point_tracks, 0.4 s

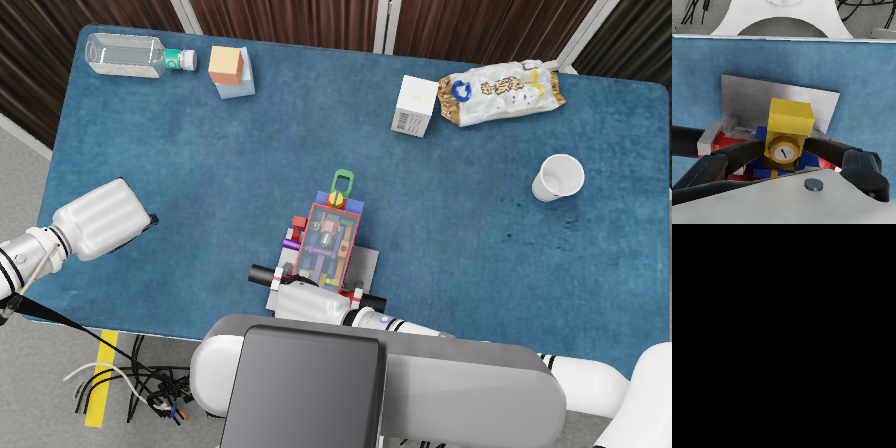R -44 136 964, 2 6 100, -100 -9 2, 31, tips -10 74 129, -9 127 135, -15 88 81, -33 87 76, -52 92 73. L -302 17 922, 0 21 98, 79 -61 13, 0, tips -8 90 130, -5 113 139, 6 89 89, 23 90 84, 42 97 82. Camera 1105, 0 -21 -98
0: (302.1, 318.1, 0.845)
1: (323.7, 312.7, 0.964)
2: (291.6, 309.8, 0.965)
3: (-0.010, 0.074, 0.129)
4: (-0.009, 0.127, 0.135)
5: (-0.015, 0.088, 0.081)
6: (-0.033, 0.087, 0.076)
7: (-0.052, 0.092, 0.073)
10: (103.8, 218.2, 0.805)
11: (139.3, 231.6, 0.923)
12: (128.2, 239.8, 0.921)
13: (-0.008, 0.090, 0.130)
14: (-0.005, 0.113, 0.139)
15: (0.006, 0.089, 0.089)
16: (0.023, 0.090, 0.084)
17: (0.042, 0.097, 0.082)

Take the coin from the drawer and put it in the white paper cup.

0: (302.1, 318.0, 0.843)
1: (321.7, 312.5, 0.962)
2: (293.6, 309.9, 0.963)
4: (-0.009, 0.128, 0.136)
10: (103.7, 218.0, 0.805)
11: (139.1, 231.5, 0.923)
12: (128.1, 239.7, 0.921)
13: (-0.008, 0.090, 0.131)
14: (-0.005, 0.112, 0.139)
